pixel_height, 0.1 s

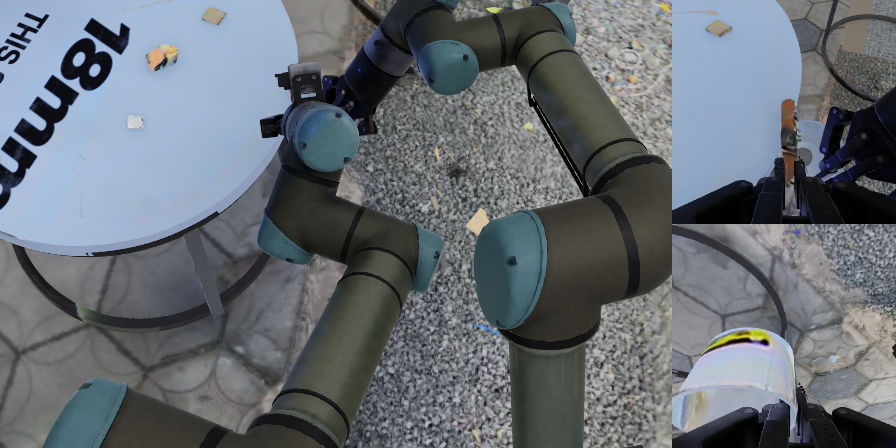R -18 1214 647, -53 76 -38, 54 -4 -84, 7. L -55 1117 628, -14 82 56, 98 4 18, 10. Camera 1655, 0 93 38, 100 0 0

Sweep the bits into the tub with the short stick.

R325137441500500500493 L299116545500500500490
